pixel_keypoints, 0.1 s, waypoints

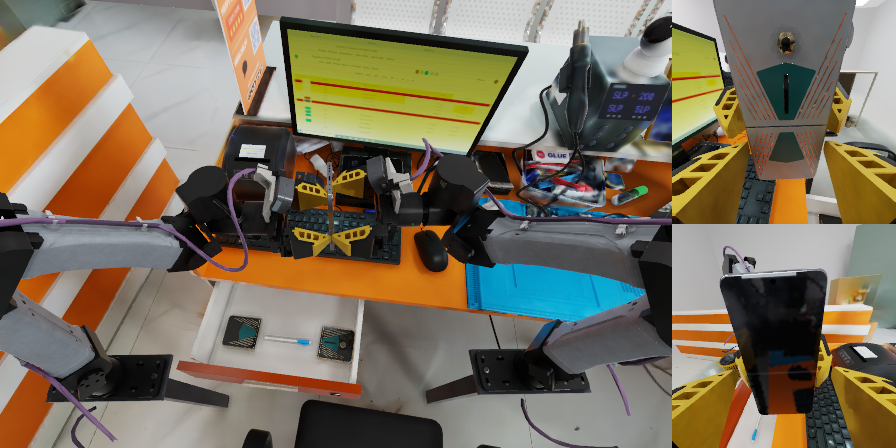R 4 -21 545, -100 2 -1, -2 -83 55, 93. L -20 -10 559, 100 1 0, 0 85 -53, 70. Camera 707, 1 -52 -86

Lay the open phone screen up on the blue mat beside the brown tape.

R574474488502519488501437481 L418491501488521507489464494
